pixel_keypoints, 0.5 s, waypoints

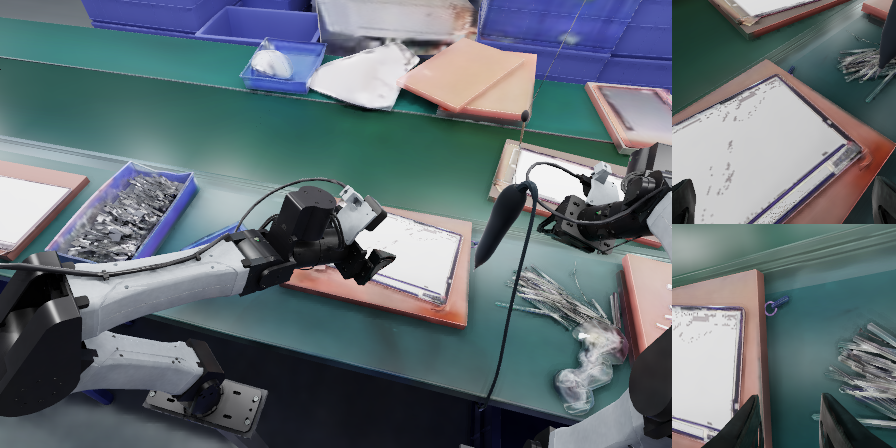R 405 12 685, -19 13 97, 89 45 11, 30. L 71 32 662, 78 -5 63, 50 65 -57, 86. Camera 719, 0 -64 -76

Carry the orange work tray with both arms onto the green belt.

R746492613683487587698504594 L460545549524575558494515556
